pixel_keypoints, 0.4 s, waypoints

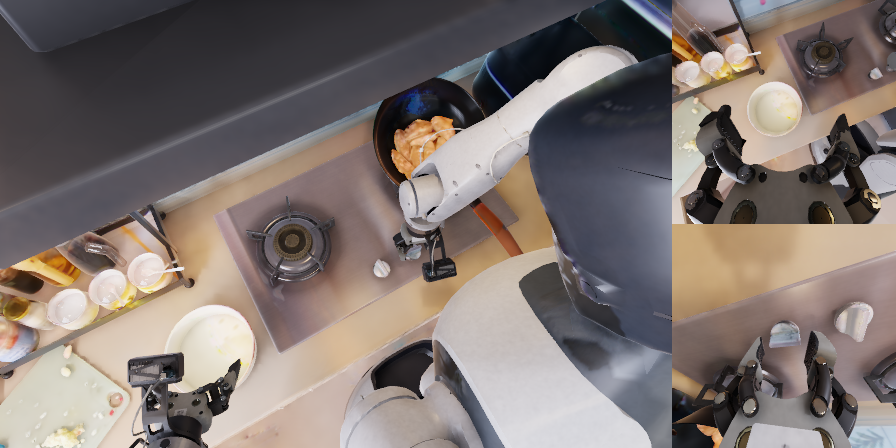R 189 61 997, 5 48 88, -97 22 -7, 60. L -228 236 677, -10 -48 87, 99 -12 5, 121. Camera 968, 0 -40 -92

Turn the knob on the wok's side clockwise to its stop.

R582506511590535509562545510
